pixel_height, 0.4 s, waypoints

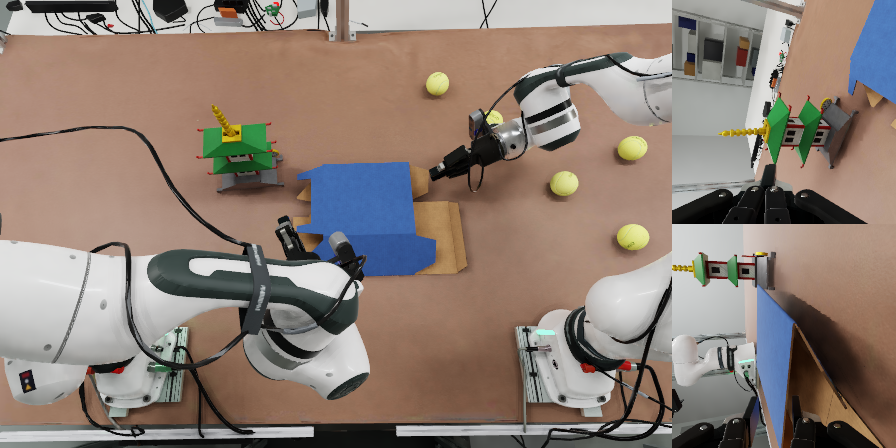R 246 940 492, -90 30 -32, 29 95 9, 32. L -113 736 281, -35 38 86, 25 92 -30, 0. Camera 1039, -1 94 35, 100 1 0

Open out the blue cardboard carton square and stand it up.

R436177091494507504501 L278223312505506499500
